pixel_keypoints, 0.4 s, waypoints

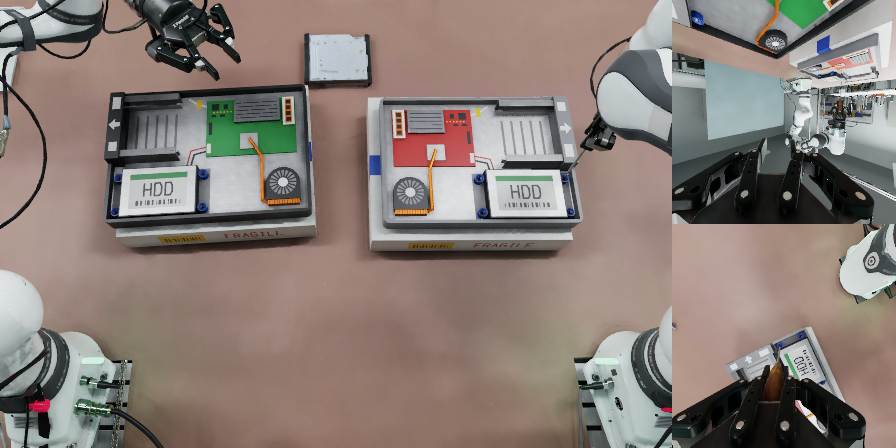R 433 -147 904, 1 36 93, -41 86 -32, 24. L -182 -262 864, 71 68 -21, 71 -66 25, 40. Camera 1042, 0 -35 -94

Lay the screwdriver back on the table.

R779330531749383522745396530 L342195500402245499376275501
